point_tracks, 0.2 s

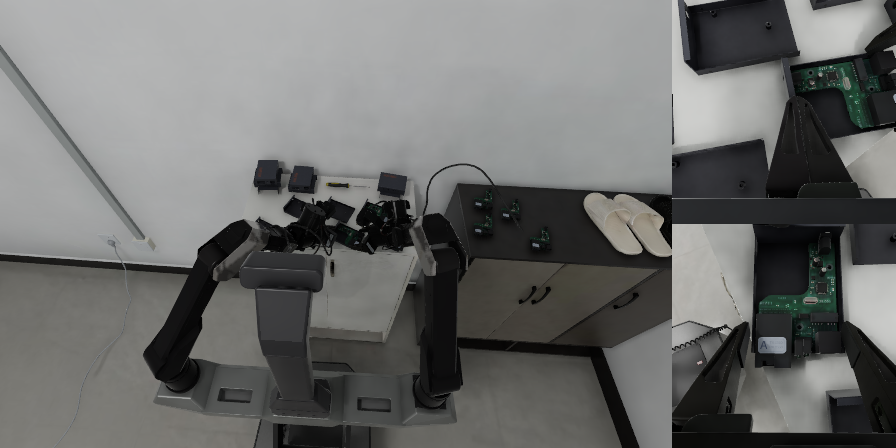R 69 46 1104, -67 9 73, 48 -70 53, 69. L -9 14 1111, 51 -15 85, 78 50 -38, 0. Camera 934, 0 -60 -80
0: (387.1, 236.0, 1.016)
1: (351.3, 248.7, 1.081)
2: (363.8, 228.6, 1.128)
10: (312.0, 234.9, 1.009)
11: (335.6, 230.0, 1.107)
12: (330.7, 226.8, 1.115)

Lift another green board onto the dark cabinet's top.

0: (387.0, 236.0, 1.016)
1: (351.3, 248.4, 1.081)
2: (363.6, 228.8, 1.127)
10: (312.0, 234.9, 1.009)
11: (335.6, 229.9, 1.107)
12: (330.7, 226.8, 1.115)
